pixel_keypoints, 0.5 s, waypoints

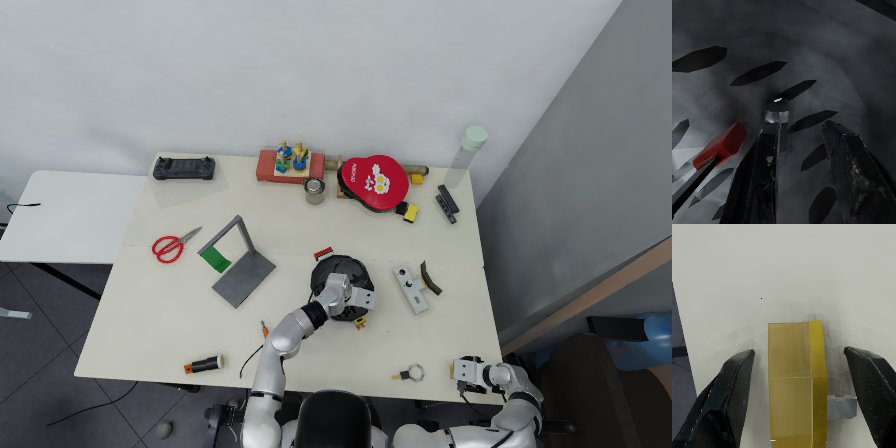R 341 407 966, -37 31 87, 17 -91 39, 55. L 34 241 1027, 19 52 83, -19 85 -49, 26. Camera 1061, 2 -49 -87

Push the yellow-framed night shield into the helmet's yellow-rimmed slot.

R653726513620742514621703510 L504601500510633502513614498
